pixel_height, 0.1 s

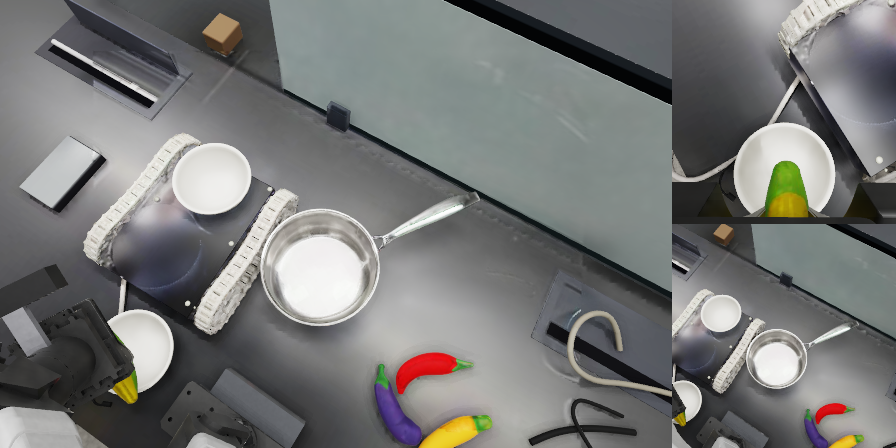R -277 559 -6, -19 91 36, 87 -1 49, 29. Camera 668, 2 95 32, 100 -2 0

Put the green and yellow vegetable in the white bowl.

R116363106500500500471
